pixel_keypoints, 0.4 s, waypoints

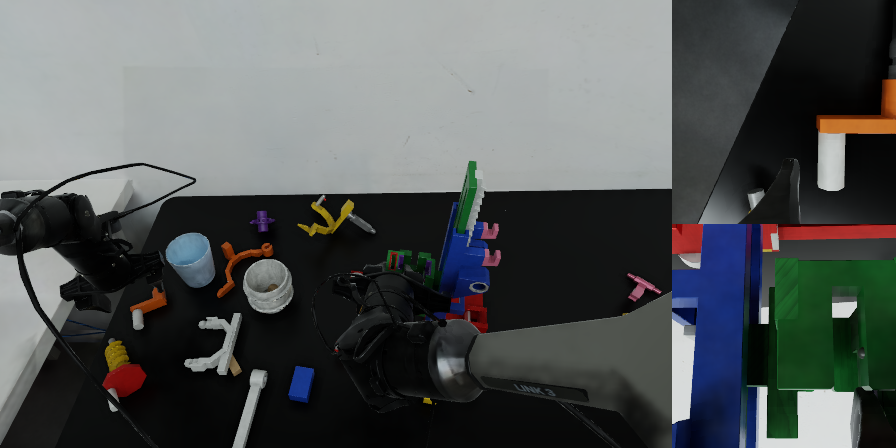R 80 69 580, 19 -26 95, -98 -12 17, 23. L -332 113 683, 1 54 84, 91 -35 21, 78. Camera 635, -4 -68 -73

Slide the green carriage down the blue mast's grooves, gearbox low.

R551642517563584518550581511 L263551500330585500267621499
